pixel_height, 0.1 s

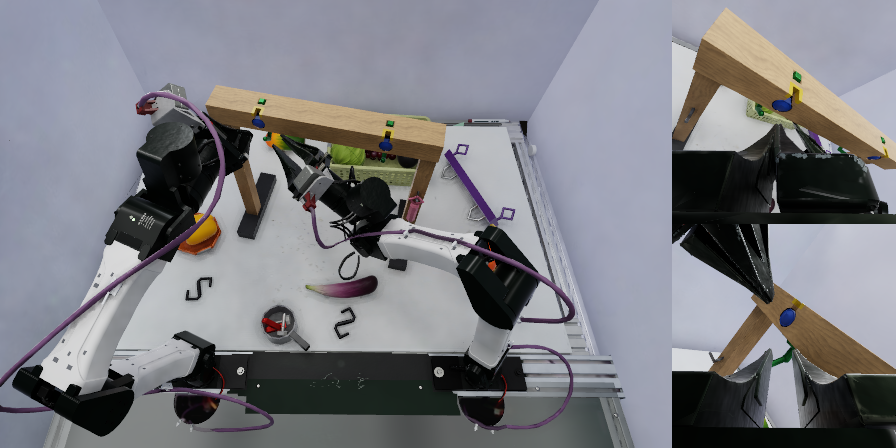R -95 575 510, -78 -48 40, 62 -62 48, 22. L -154 532 496, 20 14 97, 77 -63 -7, 0. Camera 944, 1 86 51, 100 -1 0

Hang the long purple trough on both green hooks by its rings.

R296164335481482498499 L245134413500500500500
